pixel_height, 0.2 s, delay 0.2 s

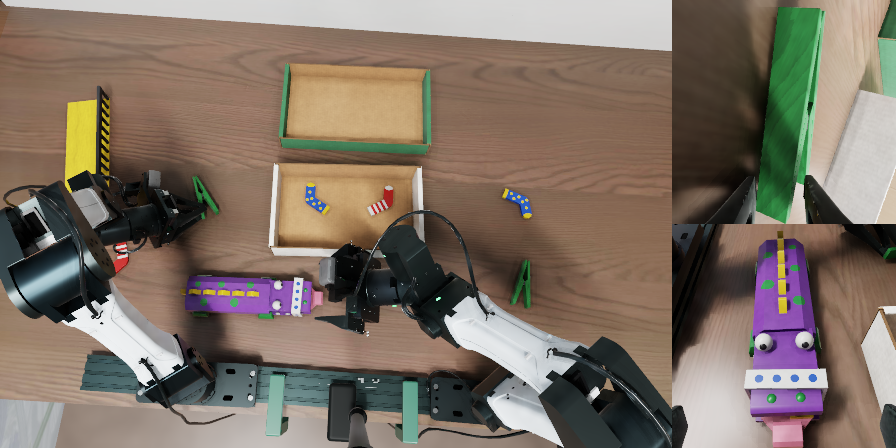R -11 824 152, -86 52 4, 6 3 100, 90. L -257 905 320, 72 58 39, 47 -81 34, 23. Camera 925, 1 95 31, 100 -1 0

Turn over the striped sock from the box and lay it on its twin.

R325291101500500500501 L176208062504502504499
